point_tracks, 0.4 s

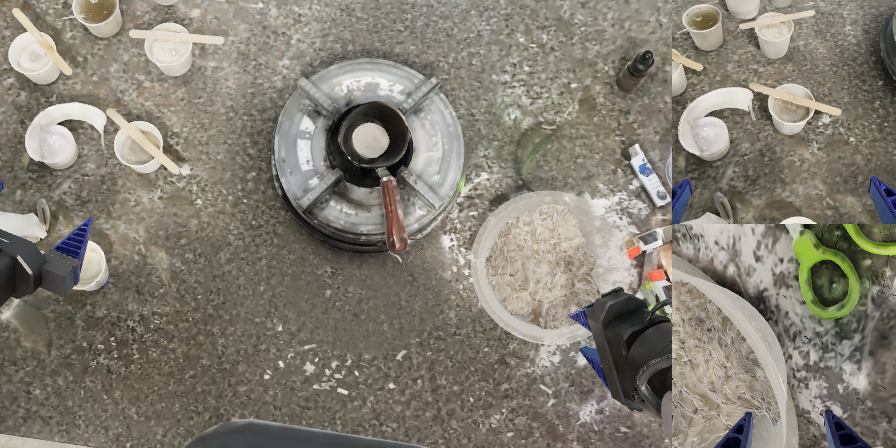R 273 120 998, -15 -13 98, 34 92 18, 41. L -297 -18 911, 33 -55 76, 92 36 -14, 102. Camera 1048, 0 -25 -97
0: (635.1, 364.3, 0.880)
1: (575.0, 308.2, 0.992)
2: (590.9, 357.8, 1.003)
10: (-35.7, 277.3, 0.819)
11: (94.5, 227.6, 0.902)
12: (-11.5, 184.8, 0.919)

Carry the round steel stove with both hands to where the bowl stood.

0: (610.1, 330.8, 0.834)
1: (563.6, 280.7, 0.951)
2: (569.0, 337.7, 0.956)
10: (69.1, 211.3, 0.826)
11: (166.9, 163.8, 0.921)
12: (83.3, 164.2, 0.943)
